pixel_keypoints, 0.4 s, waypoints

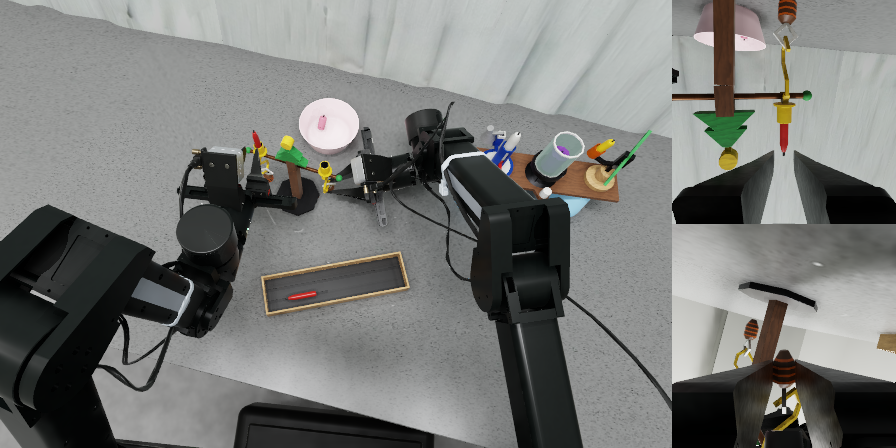R -6 -66 759, -96 19 22, 17 98 -10, 16. L -130 -102 648, 14 -86 49, -99 -11 9, 18. Camera 743, 2 -36 -93

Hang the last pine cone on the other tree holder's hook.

R563428508495442508496457510 L394501500404397500426401501
